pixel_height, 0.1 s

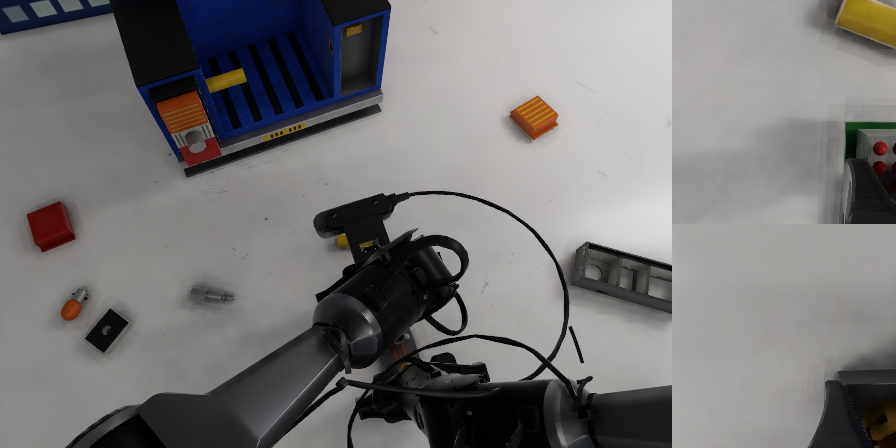R 90 667 61, -5 97 24, -96 2 -27, 44. L 42 637 176, -9 97 24, 94 1 34, 17. Camera 683, 0 93 37, 100 0 0

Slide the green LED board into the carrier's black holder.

R406385015500492502488 L368282044501500500485
